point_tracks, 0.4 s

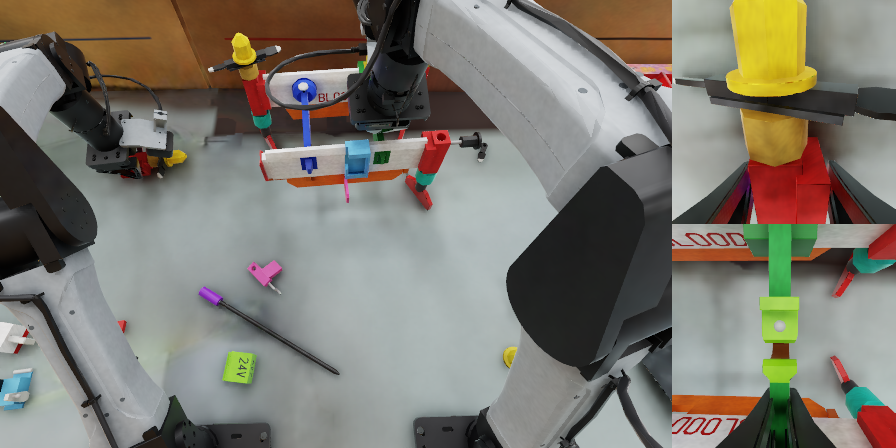R 65 -152 513, -3 15 99, 100 -8 4, 10. L -386 -119 644, -2 32 95, 15 94 -31, 47. Camera 553, 0 -43 -90
0: (394.1, 80.6, 0.394)
1: (368.6, 125.9, 0.512)
2: (387.7, 124.6, 0.513)
10: (94.9, 125.4, 0.531)
11: (135.6, 178.1, 0.634)
12: (137.0, 147.8, 0.655)

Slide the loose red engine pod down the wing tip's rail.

0: (394.1, 80.6, 0.394)
1: (371.7, 125.6, 0.512)
2: (384.6, 124.8, 0.513)
10: (96.7, 125.3, 0.532)
11: (137.1, 175.0, 0.637)
12: (138.0, 150.2, 0.654)
